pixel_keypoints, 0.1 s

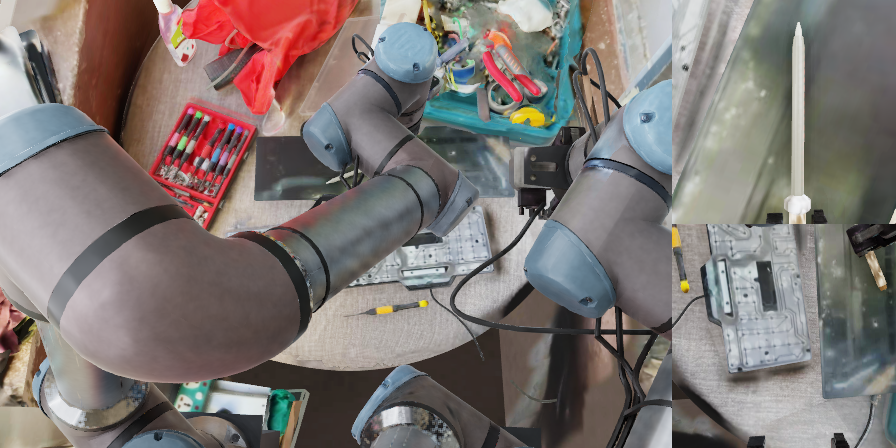R 273 -33 764, 3 14 99, 4 -99 14, 38. L 92 -115 1016, 3 30 95, -38 -88 29, 18. Camera 976, -2 -31 -95

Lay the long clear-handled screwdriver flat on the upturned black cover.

R748431500712493500712432500 L559347490548378493560415489
